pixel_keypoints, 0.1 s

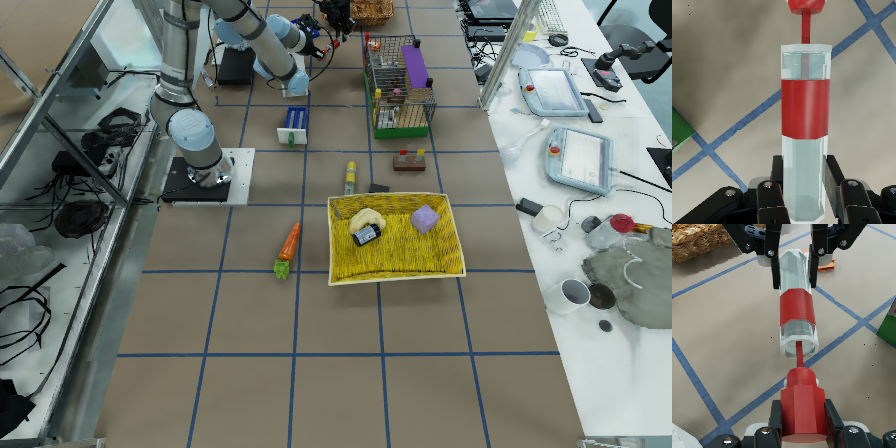R -64 -684 1402, 44 -13 89, 79 54 -30, 31. L 21 -783 1448, 0 50 86, -79 -53 31, 30. Camera 979, 0 -50 -87

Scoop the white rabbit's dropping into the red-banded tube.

R463241489478254486481257493 L510172510508215506512219513
